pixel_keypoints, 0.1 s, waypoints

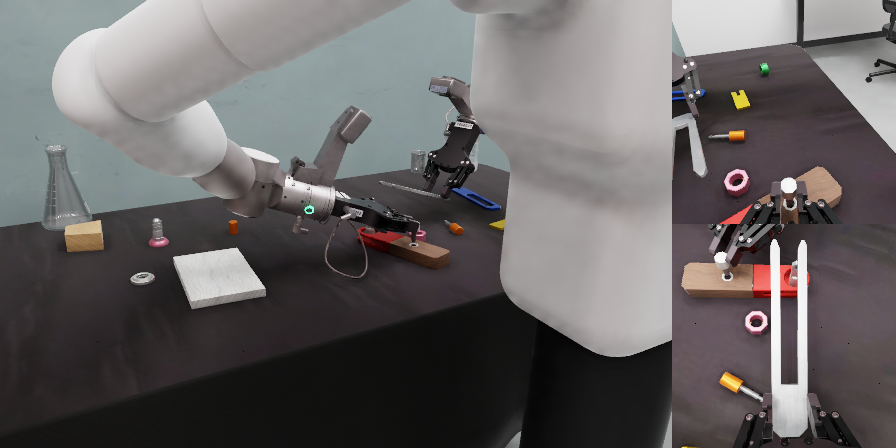R 186 -64 1081, -45 88 -16, -71 -24 66, 34. L 118 1 921, 91 23 35, 27 33 -91, 16. Camera 366, 0 -94 -34

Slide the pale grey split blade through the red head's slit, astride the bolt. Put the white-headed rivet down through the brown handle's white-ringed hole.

R628366502605450511596447490 L507480502577512510573505495
